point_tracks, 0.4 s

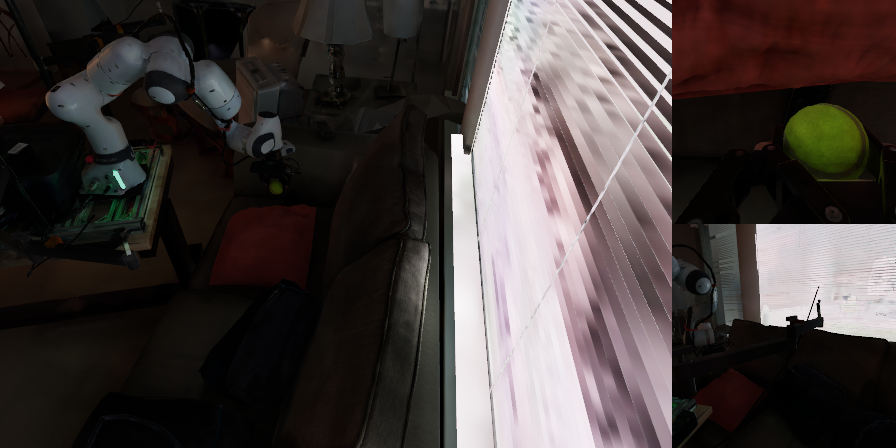R -246 -145 1695, 0 73 68, -98 -14 15, 63. Camera 1218, 0 -73 -68
0: (274.0, 165.5, 1.613)
1: (286.6, 190.6, 1.688)
2: (267.6, 188.1, 1.701)

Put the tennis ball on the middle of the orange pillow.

0: (267.2, 172.6, 1.541)
1: (275.9, 197.9, 1.620)
2: (265.7, 196.5, 1.626)
